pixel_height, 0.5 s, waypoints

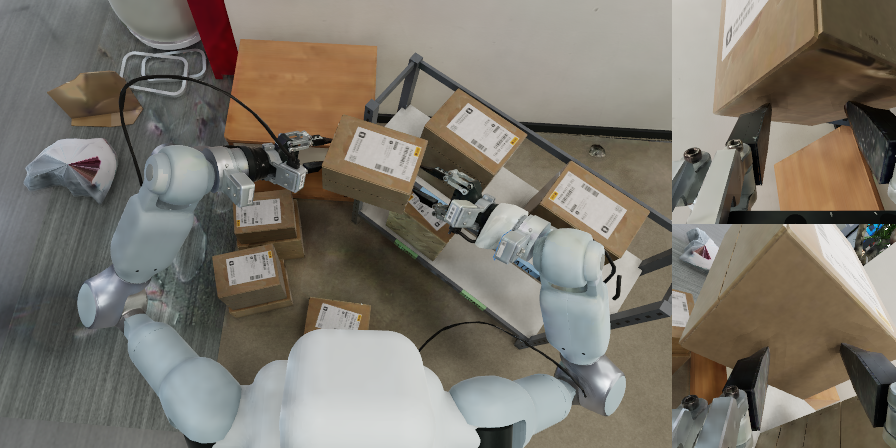R 169 797 382, -71 31 63, 24 -74 63, 47. L -8 794 440, 80 45 40, -18 81 -55, 47. Camera 1519, 1 94 34, 100 -1 0

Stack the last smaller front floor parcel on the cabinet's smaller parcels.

R474151806502516503501 L389110811503516505499
